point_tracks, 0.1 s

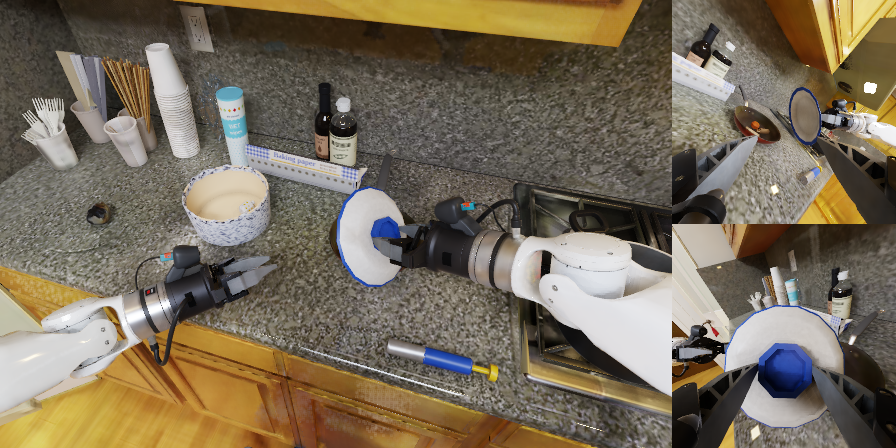R 90 17 658, -70 -16 69, 71 -26 66, 60. L -118 73 667, 90 -34 28, 33 10 -94, 75. Camera 668, 0 -69 -72
0: (453.3, 248.9, 0.574)
1: (373.9, 240.8, 0.631)
2: (402.9, 228.0, 0.684)
10: (198.1, 293.1, 0.633)
11: (272.3, 272.1, 0.622)
12: (263.3, 261.0, 0.711)

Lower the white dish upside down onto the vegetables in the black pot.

0: (473.2, 239.1, 0.550)
1: (397.8, 230.8, 0.624)
2: (412.3, 224.5, 0.649)
10: (183.2, 289.3, 0.633)
11: (258.8, 266.0, 0.635)
12: (246.5, 258.2, 0.722)
